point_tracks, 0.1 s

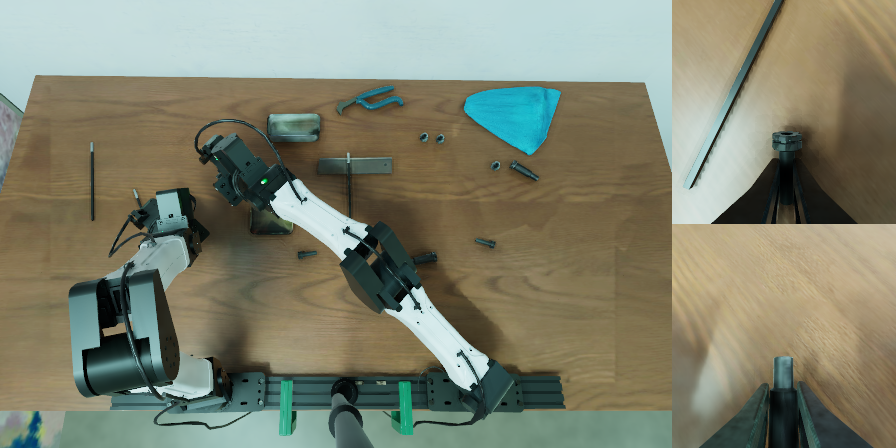R -244 -109 945, -55 -18 82, 64 -72 26, 17. L -347 32 924, -40 -2 92, 63 -73 26, 9. Camera 909, 2 -34 -94
0: (247.6, 181.1, 0.847)
1: (221.9, 181.4, 0.940)
2: (233.5, 170.1, 0.950)
10: (182.1, 241.8, 0.814)
11: (183.3, 233.5, 0.928)
12: (173.7, 243.2, 0.921)

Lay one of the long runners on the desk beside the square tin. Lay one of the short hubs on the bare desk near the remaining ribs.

0: (249.8, 186.2, 0.874)
1: (228.4, 184.9, 0.971)
2: (234.5, 178.9, 0.977)
10: (183.8, 242.8, 0.821)
11: (183.3, 237.1, 0.934)
12: (176.7, 243.8, 0.928)
